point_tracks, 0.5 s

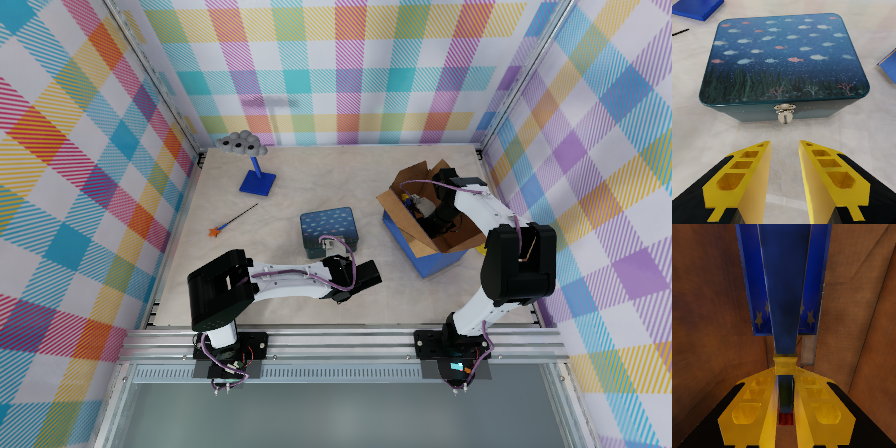R 268 40 871, -19 50 84, 88 -30 38, 12. L -5 113 847, -9 -24 97, 99 -12 7, 28. Camera 850, -2 -51 -86
0: (442.8, 216.4, 0.769)
1: (419.0, 238.5, 0.865)
2: (426.9, 235.2, 0.877)
10: (338.3, 279.1, 0.731)
11: (342.1, 260.8, 0.848)
12: (326.2, 262.9, 0.845)

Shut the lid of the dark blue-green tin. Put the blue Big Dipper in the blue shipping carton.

0: (439.8, 221.1, 0.783)
1: (418.0, 244.1, 0.875)
2: (422.8, 242.2, 0.883)
10: (338.3, 279.1, 0.731)
11: (342.2, 260.8, 0.848)
12: (326.1, 263.0, 0.845)
